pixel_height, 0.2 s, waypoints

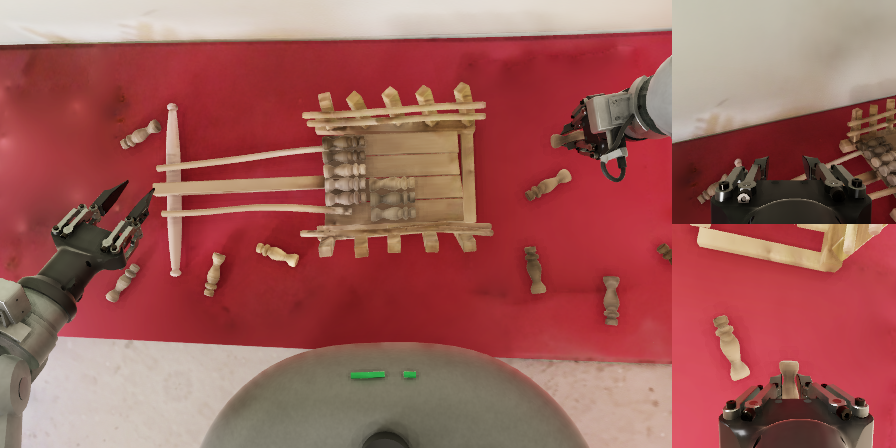R 280 867 231, -16 98 10, -17 -13 98, 15. L -338 656 121, 24 59 77, 95 1 -31, 37. Camera 903, -11 99 11, 99 11 0

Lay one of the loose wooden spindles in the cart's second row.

R562134069501502500485 L130204230492502505500
